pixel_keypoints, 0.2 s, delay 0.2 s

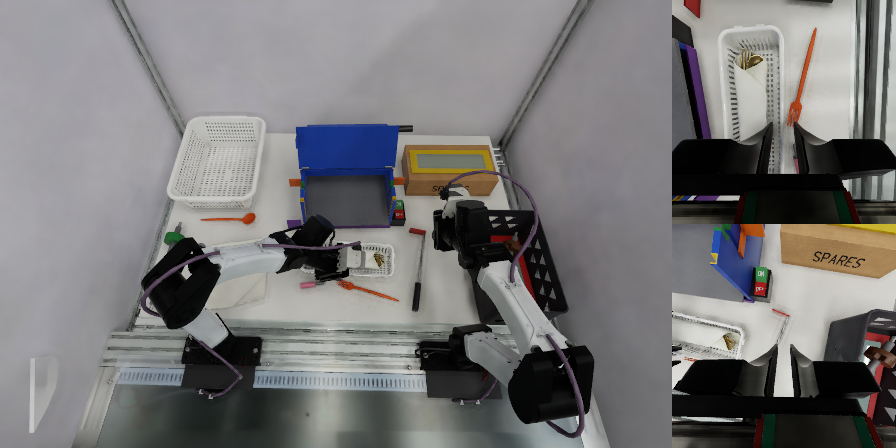R 275 25 937, -12 -32 94, 99 -14 8, 18. L 14 134 973, 70 34 62, -7 90 -42, 30. Camera 960, 0 -51 -86

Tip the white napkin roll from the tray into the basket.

R621540500596515500607512500 L473555501504581505506564498
